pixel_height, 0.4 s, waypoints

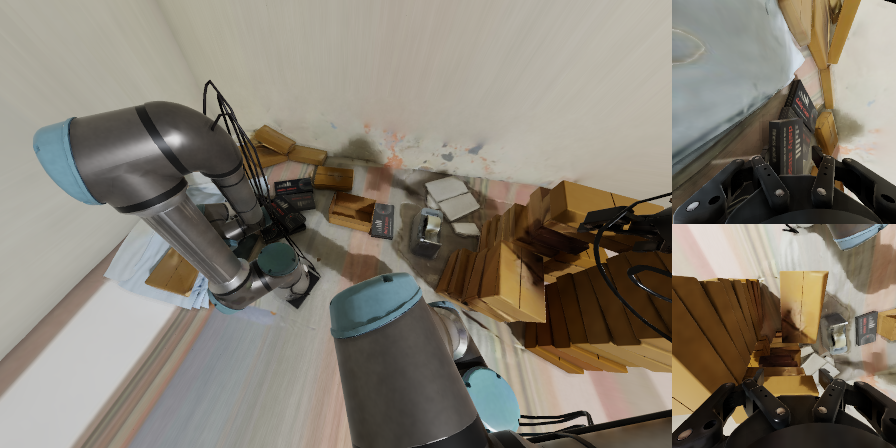R 584 346 220, 25 88 40, -85 0 53, 87. L -326 677 603, 52 58 63, 47 -81 35, 71. Camera 760, 0 80 60, 100 0 0

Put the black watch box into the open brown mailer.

L269208077499499500499
